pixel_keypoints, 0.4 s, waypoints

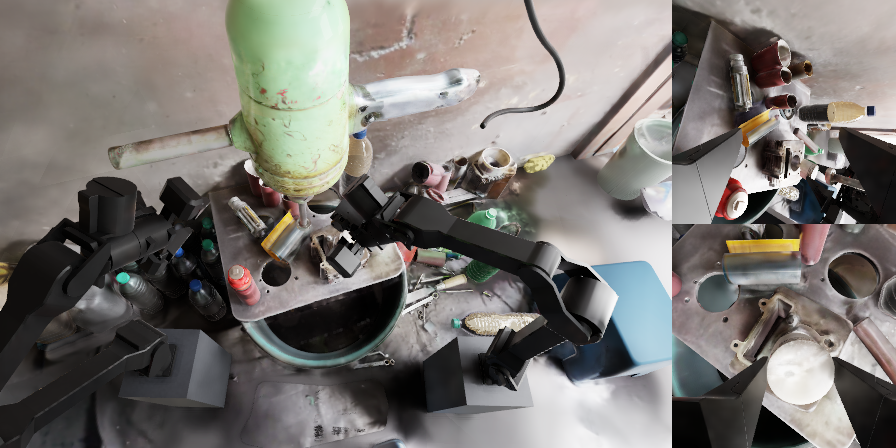R 28 33 799, -41 16 90, 59 -71 39, 42. L -257 -13 668, 36 -30 88, 58 -67 -46, 76. Camera 835, 2 -50 -87

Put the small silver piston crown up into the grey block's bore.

R537509517507526525512516504 L306522500
